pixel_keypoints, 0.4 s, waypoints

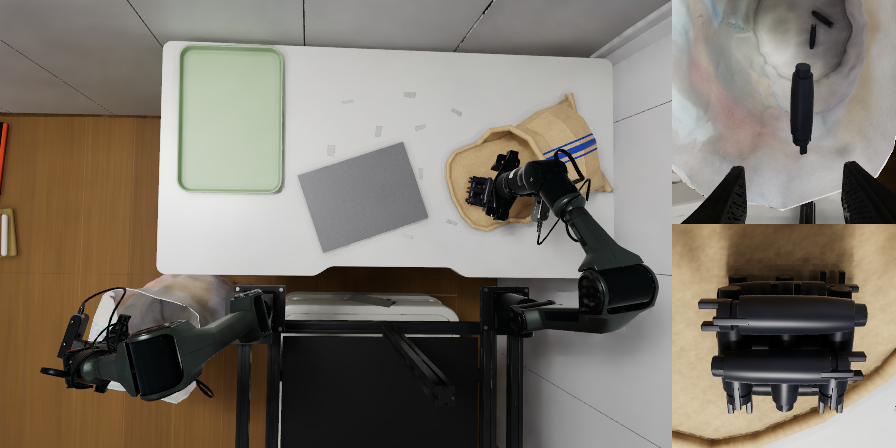R 385 -84 1061, -9 4 100, -22 97 -6, 99. L -492 287 1000, -16 14 98, 25 -95 17, 39. Camera 1116, 6 -4 -100

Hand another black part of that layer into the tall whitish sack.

R674441529655414526645487526 L270697499293663500284707498
